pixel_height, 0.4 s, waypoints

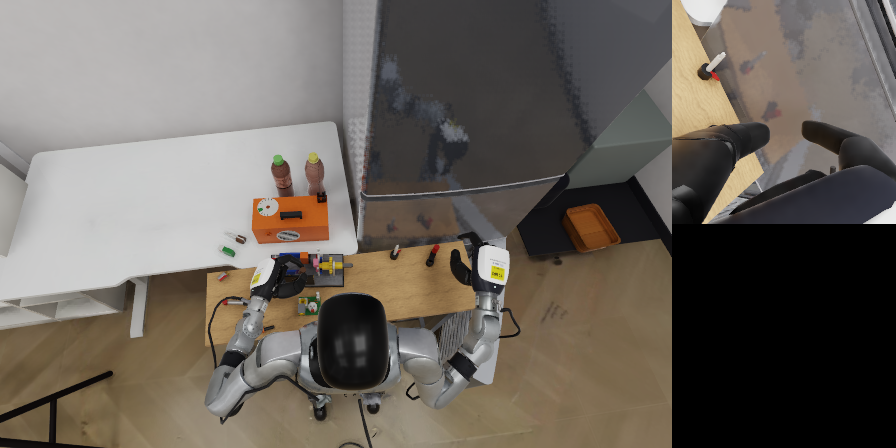R 326 899 405, -41 51 76, 33 -69 65, 29, tips -19 102 187, -19 143 196, -18 101 111, -38 101 107, -57 105 101. L -105 1019 379, 89 32 33, -30 -14 94, 16, tips 10 104 188, 12 136 192, 12 102 112, 31 108 109, 50 113 101. Camera 1120, -1 89 46, 100 1 0

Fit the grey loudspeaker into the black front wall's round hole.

R458245222500500500507t500501499i500499500r500500500 L301270104500500483484t500500500i500500500
